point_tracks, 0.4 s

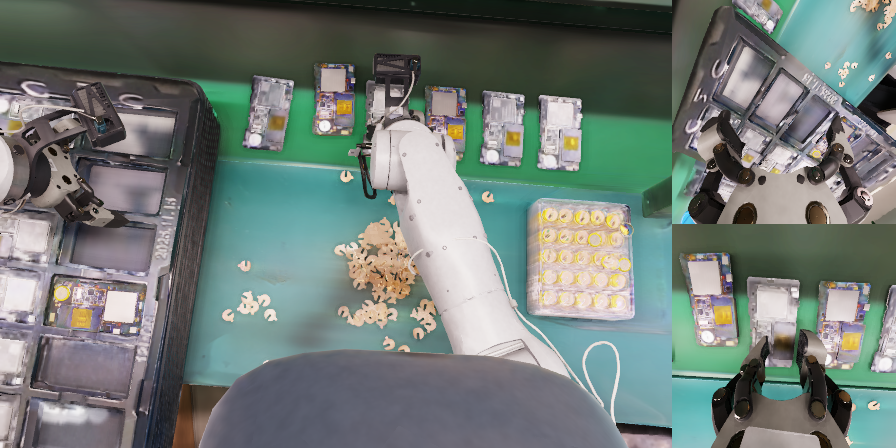R 99 -160 1066, 1 -34 94, 100 3 0, 38. L -299 -58 840, 37 -2 93, 51 84 -18, 120. Camera 1028, 0 -21 -98
0: (403.4, 141.6, 0.953)
1: (378.9, 125.1, 1.066)
2: (414.7, 126.1, 1.066)
10: (27.9, 174.4, 0.728)
11: (127.5, 225.0, 0.827)
12: (79.6, 134.7, 0.853)

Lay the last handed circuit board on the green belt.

0: (411.7, 145.5, 0.872)
1: (366.2, 125.4, 0.984)
2: (441.5, 127.9, 0.985)
10: (28.0, 174.6, 0.728)
11: (127.7, 225.4, 0.827)
12: (79.4, 134.5, 0.853)
